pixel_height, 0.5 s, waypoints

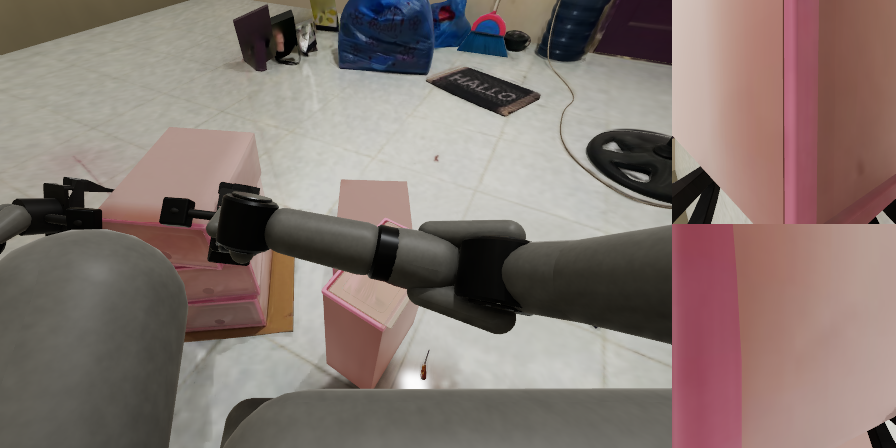R -198 449 424, -39 75 54, 10 -55 83, 89. L -425 432 450, 44 58 68, -8 78 -62, 77. Base. Camera 751, 0 72 69, 100 1 0

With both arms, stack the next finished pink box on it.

R216212351500496503501 L105199355500502501499
